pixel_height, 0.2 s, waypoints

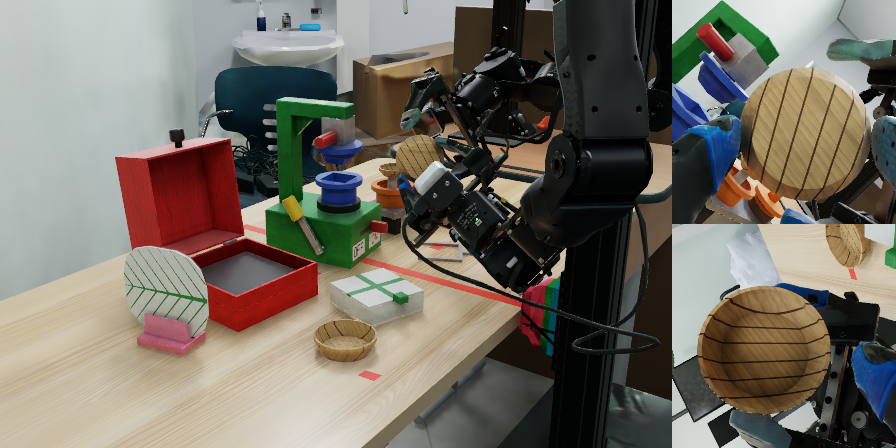R 117 267 1002, -64 42 -65, 52 85 5, 85. L 113 272 985, -51 -41 76, 68 -73 6, 64. Camera 470, 0 34 94, 100 1 0

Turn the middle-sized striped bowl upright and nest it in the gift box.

R419158200500500500501 L422161199500500500493
